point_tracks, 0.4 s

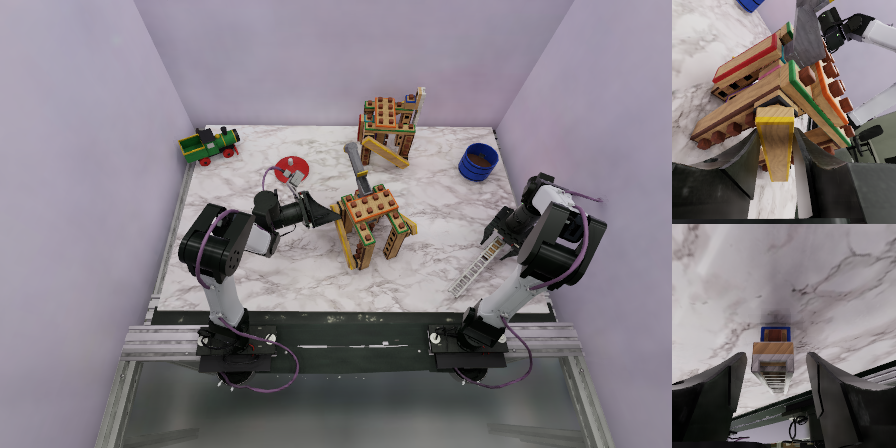R 474 68 995, -1 47 88, 70 64 -33, 65. L -5 -28 932, 93 -31 20, 24 10 -97, 31. Camera 939, 2 -48 -87
0: (514.3, 228.2, 0.889)
1: (482.9, 237.6, 1.009)
2: (507.2, 256.3, 0.980)
10: (293.0, 227.3, 0.908)
11: (336.3, 214.7, 0.907)
12: (332.0, 213.4, 0.957)

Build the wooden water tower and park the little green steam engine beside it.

0: (513.9, 228.5, 0.891)
1: (483.1, 238.5, 1.010)
2: (506.3, 256.3, 0.983)
10: (293.1, 227.2, 0.908)
11: (335.0, 214.2, 0.922)
12: (333.3, 213.7, 0.942)
